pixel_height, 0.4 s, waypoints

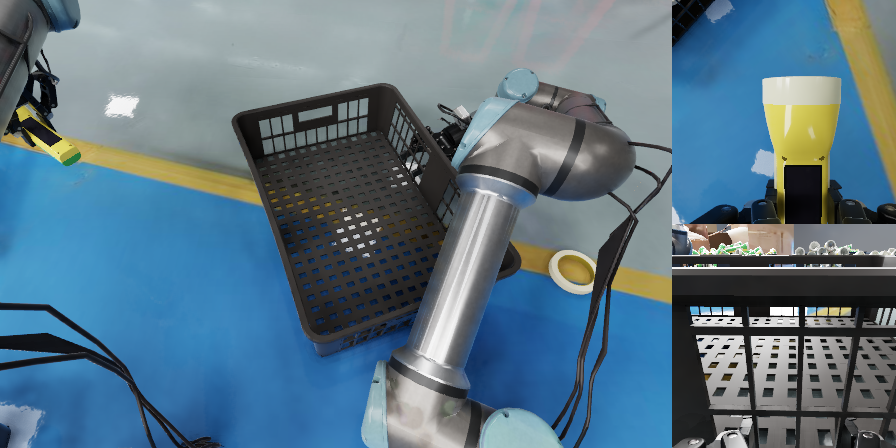R 209 755 743, -86 37 -34, -37 -1 93, 59. L -508 511 561, -1 100 0, 57 1 82, 35. Camera 794, 3 81 59, 100 -3 0

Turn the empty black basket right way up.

R408167031499500500459 L038133284500500500465
